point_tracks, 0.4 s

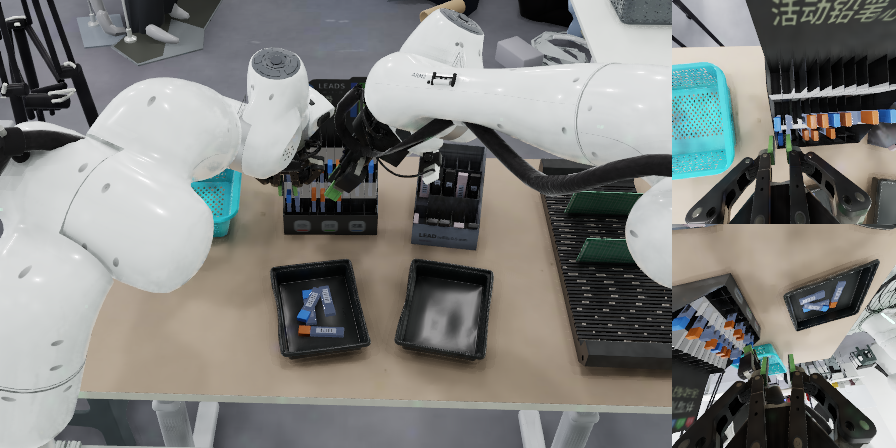R -1 -63 1242, -49 61 62, -15 64 -76, 29. L -86 -65 1365, 0 46 89, 100 1 -1, 16. Camera 968, 0 -74 -68
0: (374.1, 134.6, 1.168)
1: (337.5, 176.2, 1.260)
2: (332.9, 194.4, 1.223)
10: (283.4, 150.9, 1.258)
11: (297.7, 187.7, 1.365)
12: (277.6, 187.5, 1.365)

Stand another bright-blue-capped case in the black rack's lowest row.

0: (361.4, 149.5, 1.168)
1: (327.7, 194.6, 1.257)
2: (331.5, 215.4, 1.222)
10: (282.7, 143.2, 1.242)
11: (297.9, 181.1, 1.348)
12: (277.1, 181.0, 1.349)
